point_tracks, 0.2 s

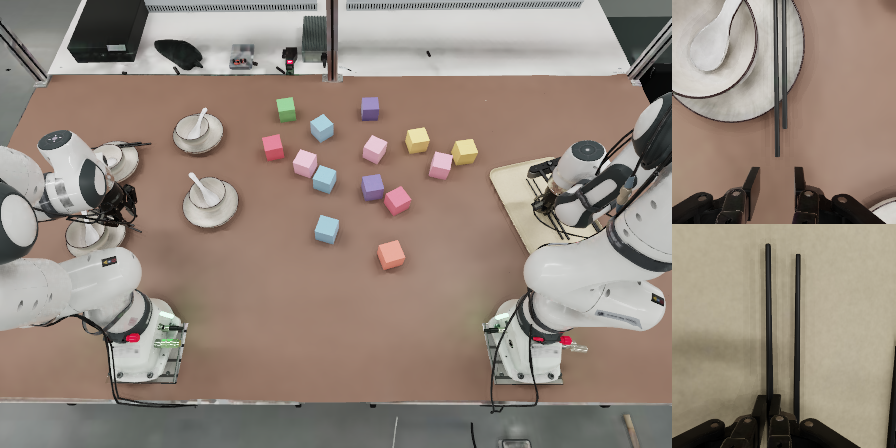R 689 -42 1255, 20 40 90, 95 -32 -7, 5. L -611 -17 1140, -1 48 88, 40 -80 44, 29. Camera 1119, 0 -45 -89
0: (559.1, 193.9, 1.148)
1: (543.4, 212.3, 1.256)
2: (551.0, 209.8, 1.254)
10: (109.2, 196.5, 1.034)
11: (135.1, 211.8, 1.150)
12: (124.5, 225.0, 1.129)

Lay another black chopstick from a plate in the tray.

0: (559.4, 194.0, 1.144)
1: (544.5, 212.1, 1.252)
2: (550.6, 210.1, 1.251)
10: (109.1, 196.5, 1.034)
11: (135.1, 211.7, 1.150)
12: (124.4, 225.1, 1.129)
